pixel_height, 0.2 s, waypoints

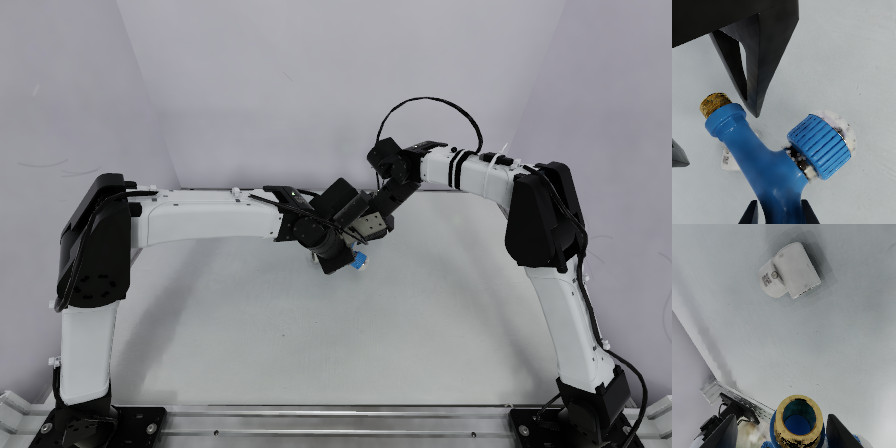R 42 504 559, -62 78 -7, 77 58 -27, 50. L 15 504 495, 27 81 53, 41 40 -82, 25. Camera 653, 1 65 76, 100 -1 0

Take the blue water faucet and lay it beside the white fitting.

R354234148498500499501 L341253150500500500475
